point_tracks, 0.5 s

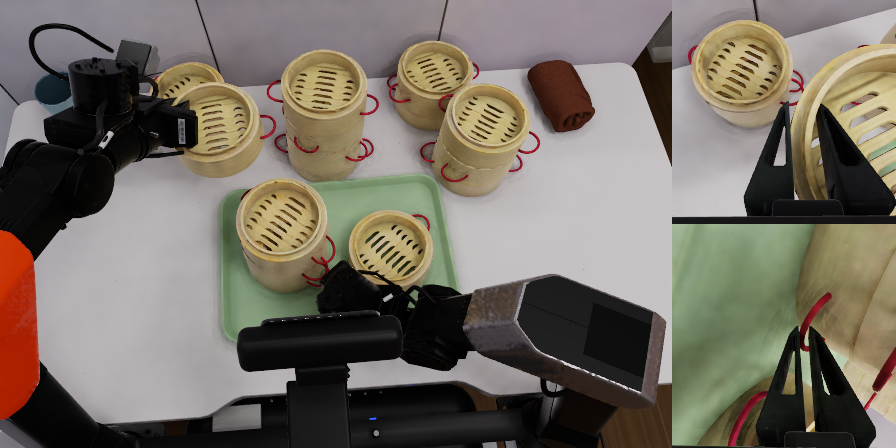R -9 89 833, -51 -23 83, -47 -74 -49, 6. L -223 -163 754, 22 -50 84, 97 22 -12, 16. Camera 832, -2 -41 -91
0: (374.0, 308.5, 0.733)
1: (334.3, 286.4, 0.839)
2: (326.6, 275.2, 0.827)
10: (133.5, 140.2, 0.654)
11: (190.8, 111.3, 0.752)
12: (167.1, 106.4, 0.757)

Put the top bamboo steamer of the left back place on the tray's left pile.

0: (374.0, 308.5, 0.733)
1: (333.5, 285.1, 0.838)
2: (327.5, 276.4, 0.828)
10: (164.0, 200.1, 0.611)
11: (234.0, 165.3, 0.700)
12: (221.8, 158.5, 0.705)
